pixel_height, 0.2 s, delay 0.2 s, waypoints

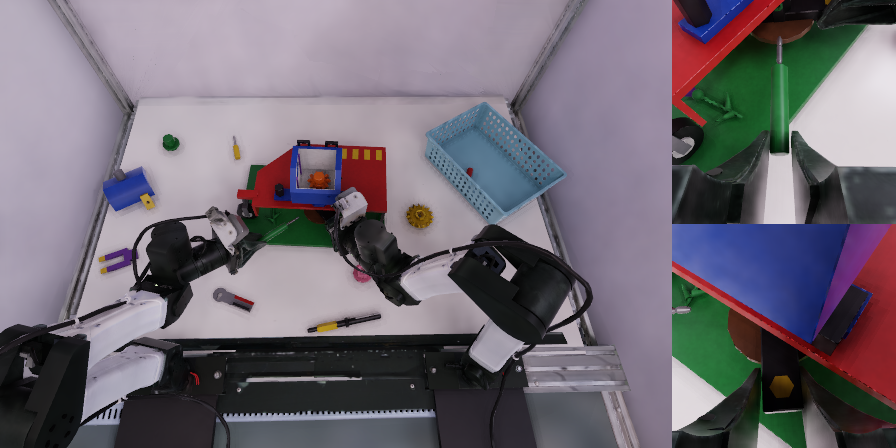R 3 763 404, -53 28 80, 83 -2 55, 26. L -160 738 349, 77 25 59, 58 10 -81, 13. Camera 837, 1 88 47, 100 -1 0

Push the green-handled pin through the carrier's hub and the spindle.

R334224076499499500474 L259239099501500500487
